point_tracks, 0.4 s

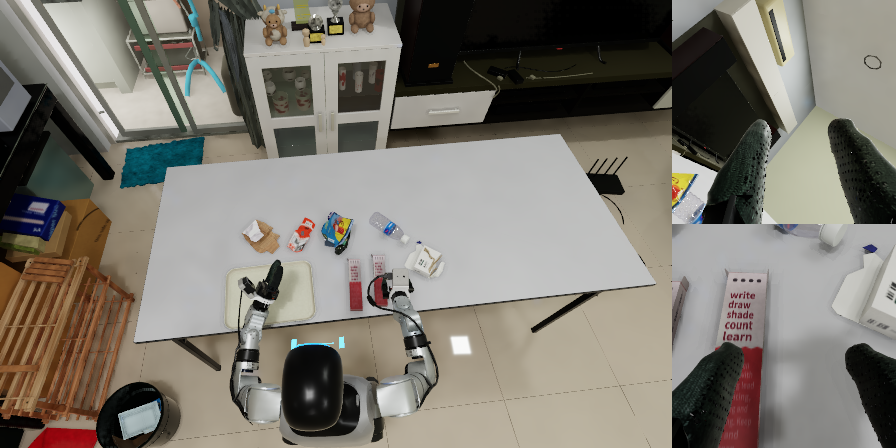R 200 189 1204, 2 -39 92, 100 -1 -3, 62. L -166 125 1032, 42 -90 -11, 30 25 -92, 34. Camera 1185, 0 -54 -84
0: (400.6, 300.8, 1.093)
1: (383.2, 279.9, 1.205)
2: (407.5, 279.8, 1.203)
10: (262.0, 303.4, 1.045)
11: (280.0, 270.5, 1.007)
12: (277.1, 263.7, 1.056)

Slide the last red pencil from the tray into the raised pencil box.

0: (411.9, 303.6, 1.065)
1: (392.6, 281.5, 1.175)
2: (417.4, 281.6, 1.175)
10: (262.0, 303.3, 1.044)
11: (280.1, 270.5, 1.006)
12: (277.2, 263.7, 1.056)
